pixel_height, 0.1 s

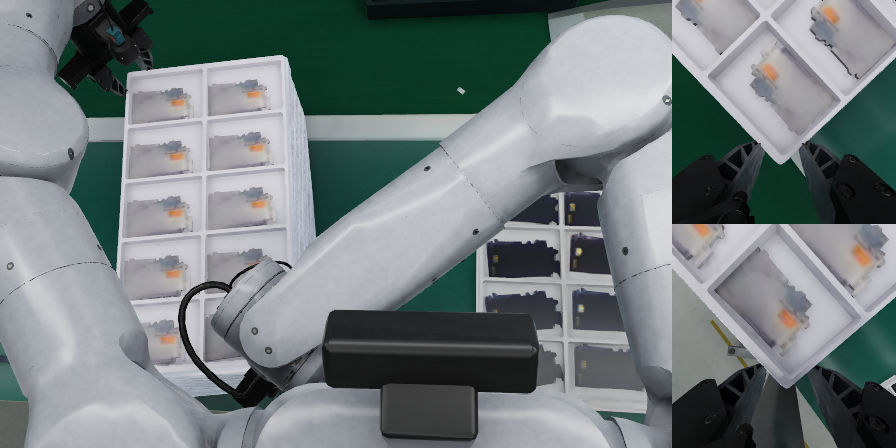R -149 849 166, -13 99 9, 65 1 76, 40. L -367 846 544, 14 98 -10, -65 1 -76, 35. Camera 1002, -11 93 36, 99 11 0

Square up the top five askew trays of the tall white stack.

R292356153501500500480 L137085153499501501480
